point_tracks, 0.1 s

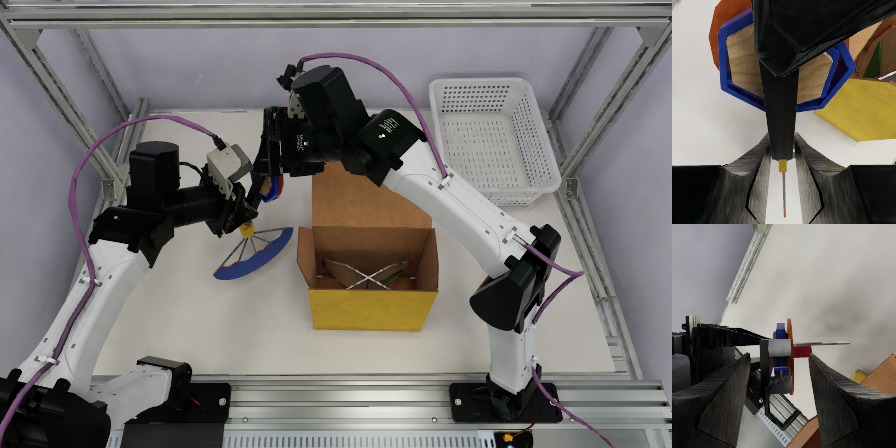R -108 -95 775, -70 -10 71, 72 -15 68, 52. L -151 -29 832, 72 -21 67, 58 70 -41, 18. Camera 954, -1 -51 -86
0: (319.4, 166.6, 0.690)
1: (252.1, 167.4, 0.751)
2: (287.5, 164.4, 0.800)
10: (187.2, 221.1, 0.752)
11: (255.9, 214.8, 0.824)
12: (244.9, 200.0, 0.839)

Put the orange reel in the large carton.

0: (318.1, 167.1, 0.691)
1: (250.7, 168.0, 0.752)
2: (286.4, 164.6, 0.801)
10: (187.3, 221.1, 0.752)
11: (253.2, 211.3, 0.828)
12: (247.5, 203.5, 0.836)
